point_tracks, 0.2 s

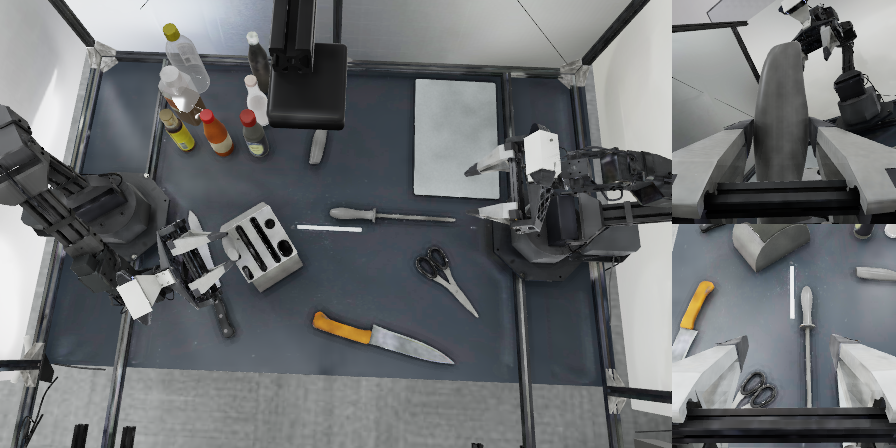R 229 -54 781, -81 12 57, 4 -96 26, 62. L -182 39 781, 91 -36 -22, 40 89 19, 40. Camera 1037, 0 -26 -96
0: (548.6, 179.4, 0.712)
1: (473.0, 215.4, 0.770)
2: (471.1, 169.3, 0.791)
10: (169.2, 271.3, 0.807)
11: (235.9, 262.9, 0.786)
12: (220.0, 231.5, 0.775)

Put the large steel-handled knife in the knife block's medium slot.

0: (536.7, 179.8, 0.720)
1: (461.2, 211.4, 0.780)
2: (463.4, 166.4, 0.802)
10: (169.1, 271.2, 0.807)
11: (237.3, 265.8, 0.788)
12: (218.3, 228.4, 0.774)
